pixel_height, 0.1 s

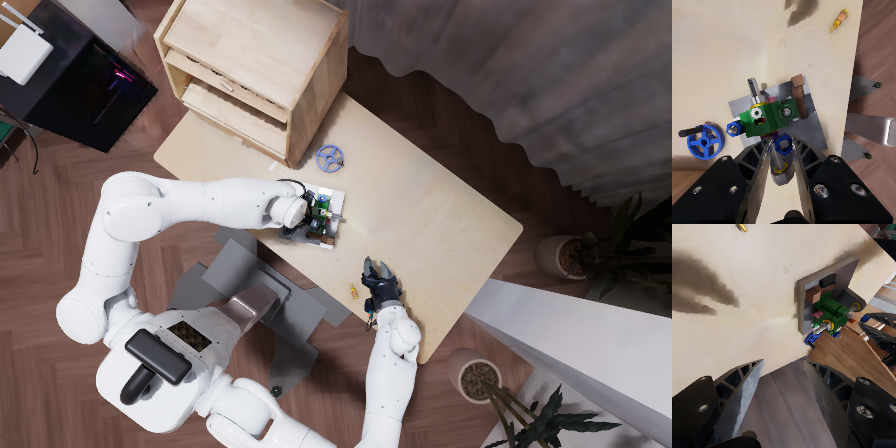R 120 1115 -59, -14 68 72, -79 -52 34, 52. L -99 1122 77, 14 99 -5, -51 2 -86, 21. Camera 1280, 0 100 5, 100 0 0

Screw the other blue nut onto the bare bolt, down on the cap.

R377262165500500500499 L309220157499495499479
